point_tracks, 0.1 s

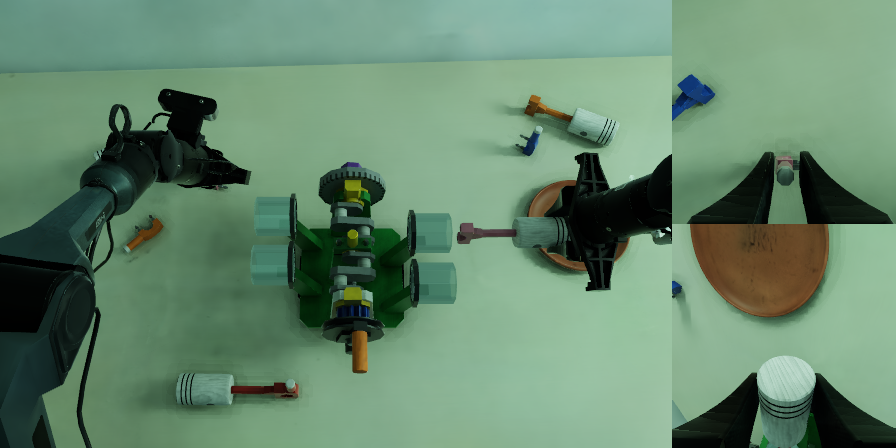R 287 10 809, -25 19 95, 0 98 -19, 39. L -188 -85 931, 14 -3 99, 96 24 -13, 21. Camera 855, -1 -44 -90
0: (622.8, 212.8, 0.695)
1: (557.4, 209.3, 0.814)
2: (560.7, 254.8, 0.803)
10: (177.3, 161.1, 0.812)
11: (221.7, 170.1, 0.928)
12: (195.9, 163.8, 0.933)

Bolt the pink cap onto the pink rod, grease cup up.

0: (622.8, 212.8, 0.694)
1: (558.5, 224.3, 0.810)
2: (559.6, 239.6, 0.807)
10: (176.9, 159.7, 0.811)
11: (221.4, 167.0, 0.928)
12: (195.4, 160.6, 0.933)
